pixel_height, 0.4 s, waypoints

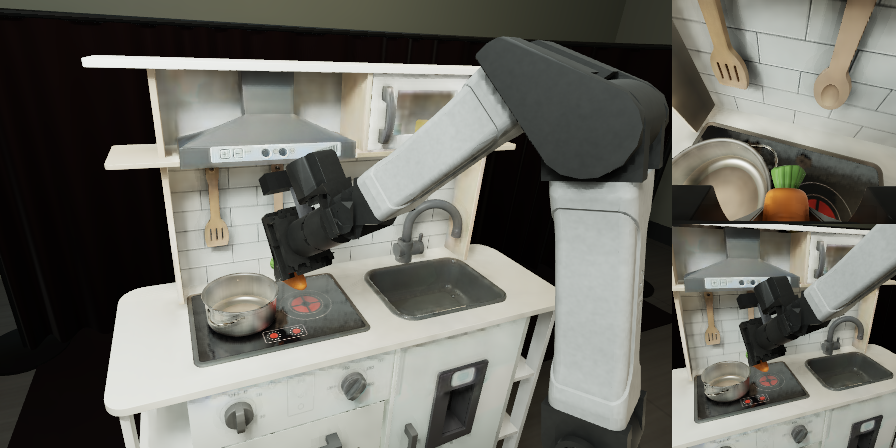R -65 347 598, -48 56 67, 81 -2 59, 34. Camera 424, 2 39 92, 100 -4 0

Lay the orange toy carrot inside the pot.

R255258110506512506466
